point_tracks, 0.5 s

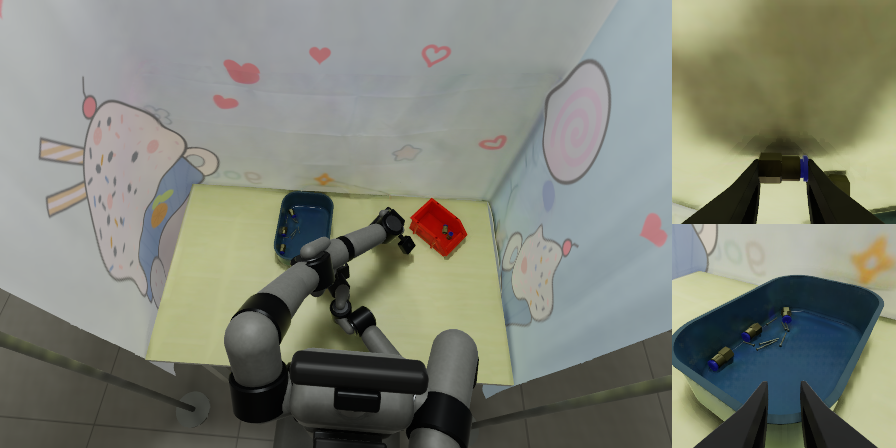R -49 95 1216, -47 -67 58, 88 -41 25, 20. L 127 26 1321, -24 27 93, -66 66 -36, 28. Camera 1182, 2 -49 -87
0: (338.7, 287.3, 1.146)
1: (313.2, 259.3, 1.211)
2: (325.4, 253.5, 1.221)
10: (389.4, 221.8, 1.210)
11: (371.2, 237.2, 1.313)
12: (380.5, 227.1, 1.330)

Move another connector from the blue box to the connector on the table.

0: (338.5, 289.0, 1.149)
1: (313.1, 261.8, 1.216)
2: (325.3, 255.9, 1.226)
10: (389.5, 221.6, 1.209)
11: (369.6, 238.7, 1.310)
12: (382.2, 225.2, 1.333)
